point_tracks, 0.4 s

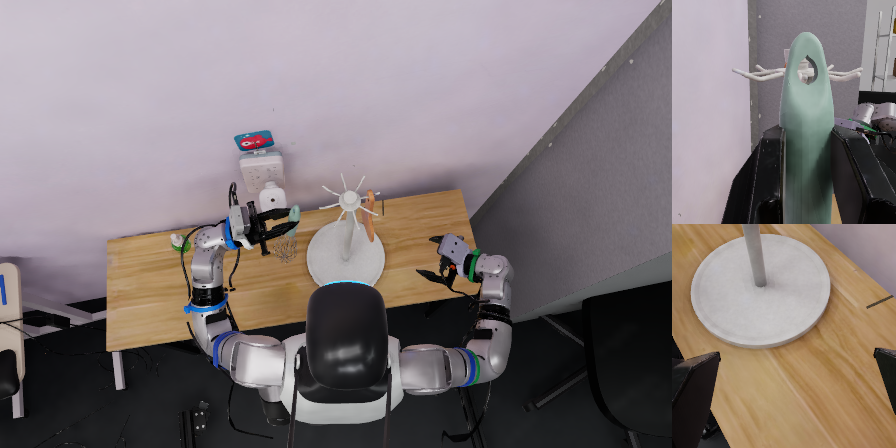R 214 74 1117, -76 -13 64, 42 -85 31, 80. L -85 -13 920, 94 -30 -13, 25 91 -33, 19. Camera 1249, 0 -34 -94
0: (475.3, 265.4, 1.040)
1: (419.4, 274.5, 1.101)
2: (434.7, 237.4, 1.133)
10: (235.5, 235.9, 0.936)
11: (294.5, 226.6, 0.913)
12: (290.2, 208.4, 0.926)

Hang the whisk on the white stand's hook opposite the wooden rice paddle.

10: (243.7, 235.9, 0.937)
11: (301.7, 222.1, 0.917)
12: (299.5, 212.8, 0.924)
